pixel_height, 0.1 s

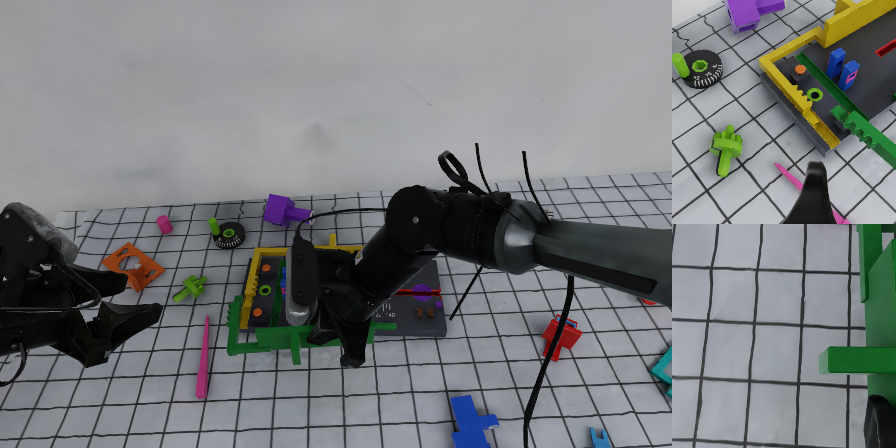R -40 467 260, -52 85 -4, -7 0 100, 8. L -233 371 250, 49 64 59, 77 -1 -63, 59. Camera 577, -3 72 69, 100 4 0

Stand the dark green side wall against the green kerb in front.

R334302115500508498492 L132298206500500500501
